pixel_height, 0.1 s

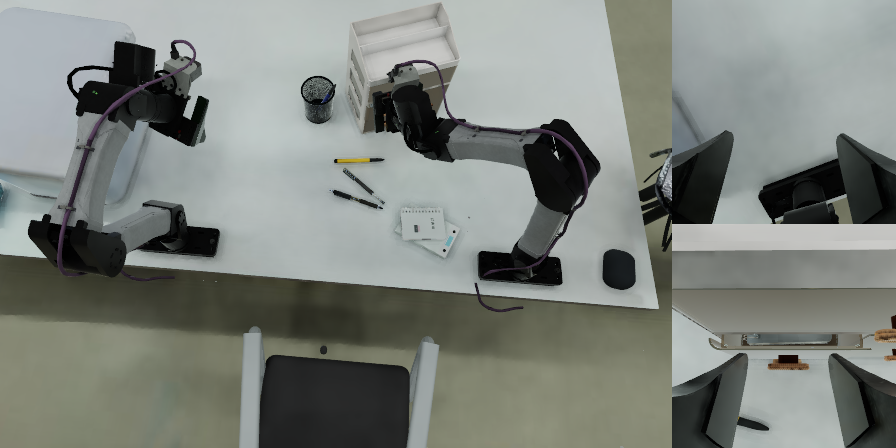R 148 909 645, -26 44 86, 96 0 29, 67. L -317 817 528, 28 83 49, 87 0 -49, 86. Camera 1036, 2 94 35, 100 -2 0

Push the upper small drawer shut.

R387108118501498500499 L185127219500500500501
